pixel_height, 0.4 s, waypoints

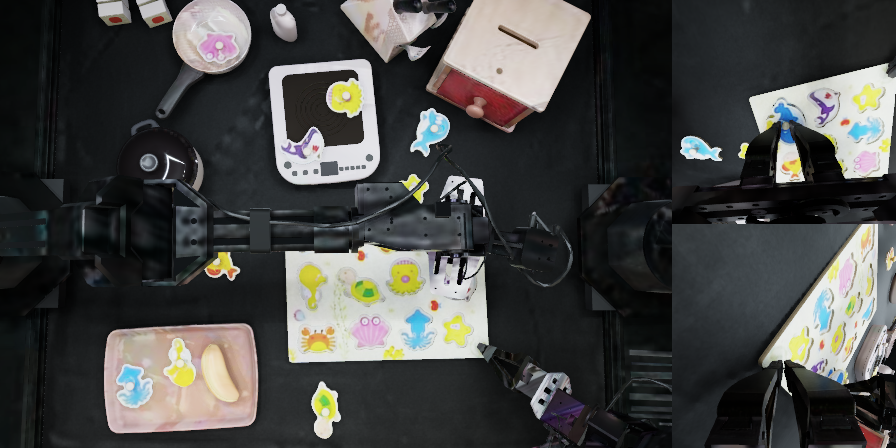R 231 653 -141, -62 68 39, -57 -73 37, 0. L 183 643 19, 27 96 -2, -17 2 -99, 10. Camera 677, 2 100 7, 100 -2 0

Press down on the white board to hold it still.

R487348017500500497500 L455241033500500501490
